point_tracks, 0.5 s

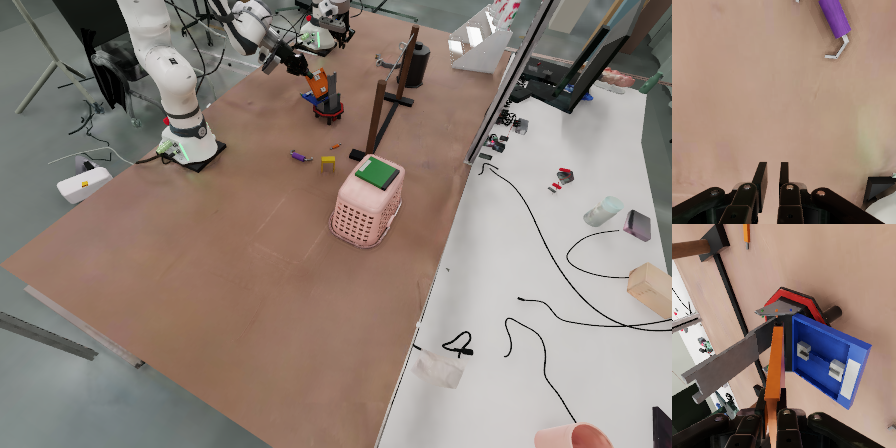R -113 -626 1296, 74 45 50, -56 0 83, 12. L 29 -861 1474, 6 37 93, -90 -39 21, 14. Camera 871, 6 -58 -81
0: (285.9, 55.5, 1.236)
1: (311.1, 74.4, 1.282)
2: (307.4, 77.4, 1.309)
10: (340.9, 20.5, 1.363)
11: (338.8, 44.1, 1.478)
12: (345.2, 45.9, 1.470)

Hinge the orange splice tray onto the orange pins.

0: (287.6, 58.5, 1.244)
1: (312.1, 77.8, 1.292)
2: (309.8, 79.8, 1.309)
10: (340.9, 20.5, 1.363)
11: (338.9, 44.1, 1.478)
12: (345.3, 45.9, 1.470)
